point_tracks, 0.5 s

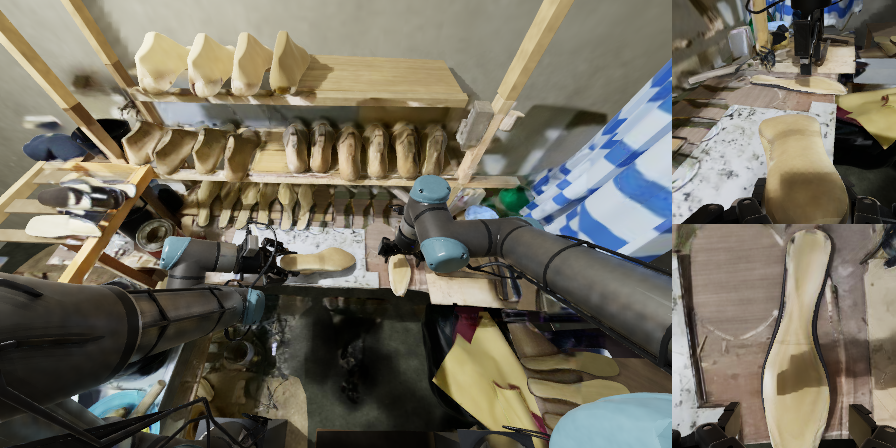R 198 118 755, 1 62 79, 99 11 -10, 88. L -121 118 729, 80 18 57, 20 82 -54, 59. Camera 752, -2 -57 -82
0: (409.9, 240.3, 0.661)
1: (383.2, 260.4, 0.761)
2: (419.1, 264.9, 0.750)
10: (254.4, 260.1, 0.661)
11: (296.4, 276.6, 0.708)
12: (293.5, 252.3, 0.750)

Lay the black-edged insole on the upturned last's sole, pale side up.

0: (409.4, 243.9, 0.676)
1: (384.1, 263.6, 0.776)
2: (419.3, 267.1, 0.764)
10: (254.4, 260.1, 0.661)
11: (295.6, 270.1, 0.719)
12: (294.2, 258.2, 0.739)
